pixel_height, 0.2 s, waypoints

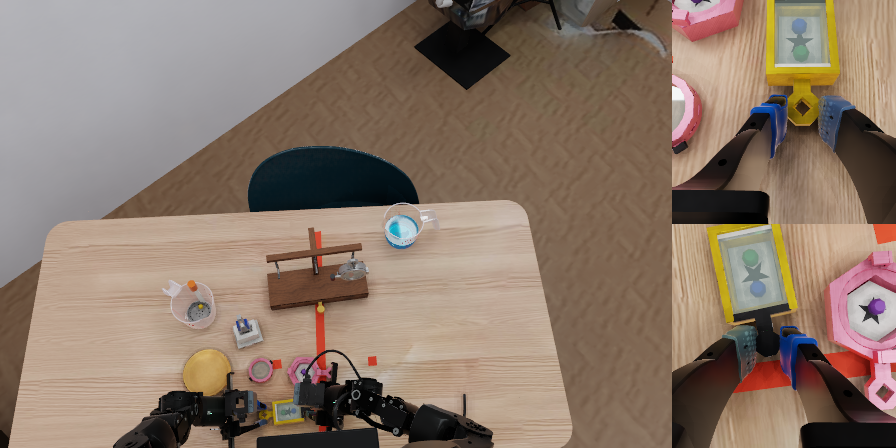R -64 1277 201, -56 82 6, 9 -1 100, 17. L -169 1284 188, 77 63 9, 11 1 -99, 22. Camera 1299, -1 90 44, 100 1 0

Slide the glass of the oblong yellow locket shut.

R310409022499500500513 L262415015500501499514
